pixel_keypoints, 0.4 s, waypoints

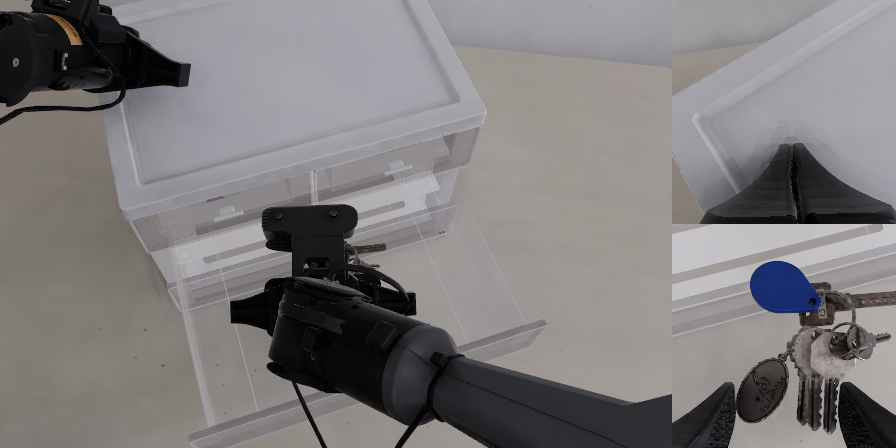R -11 75 649, 0 2 100, 100 -4 0, 54. L -192 -167 630, 21 -24 95, 95 27 -14, 0. Camera 717, 0 -48 -88

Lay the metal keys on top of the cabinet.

R523601285470587322538568332 L232251510315261510296254510
